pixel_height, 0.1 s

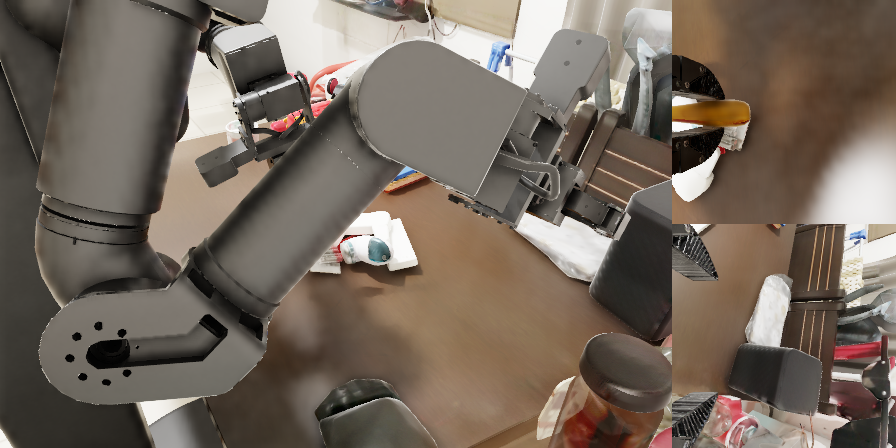R 261 325 512, 56 58 59, 72 3 -70, 105. L -46 494 702, 18 98 10, -41 -2 91, 28. Camera 598, 0 56 83, 100 1 0

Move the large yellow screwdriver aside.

L301222112501516507472
